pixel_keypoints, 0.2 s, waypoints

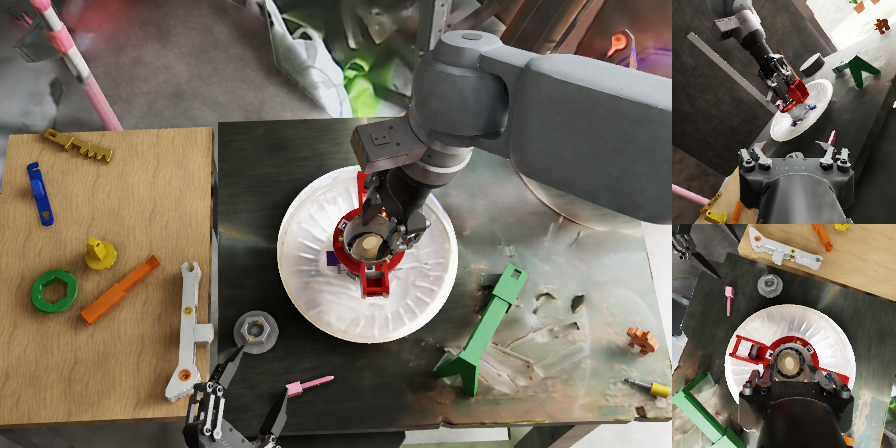R 45 18 982, -25 47 85, -33 -87 38, 45. L -81 165 907, 37 -69 62, 59 69 42, 76. Camera 959, 0 -44 -90

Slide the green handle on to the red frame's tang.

R573429466550542470531476469 L379857500453757499402682501
